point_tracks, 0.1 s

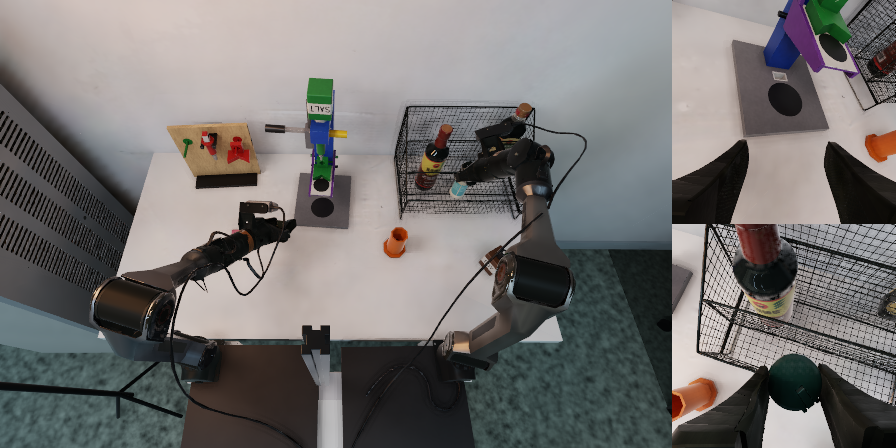R 329 -127 897, -17 0 99, 94 -29 16, 36. L -138 -2 941, 52 -30 80, 85 8 -52, 55. Camera 965, 2 -46 -89
0: (497.7, 165.4, 0.778)
1: (458.3, 176.1, 0.892)
2: (478.2, 170.1, 0.901)
10: (250.4, 238.4, 0.845)
11: (294.3, 224.2, 0.921)
12: (272.1, 221.9, 0.960)

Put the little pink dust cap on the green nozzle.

0: (509.9, 162.6, 0.784)
1: (474.3, 169.5, 0.902)
2: (489.9, 167.0, 0.906)
10: (248.7, 237.7, 0.848)
11: (288.0, 221.0, 0.936)
12: (265.3, 224.6, 0.969)
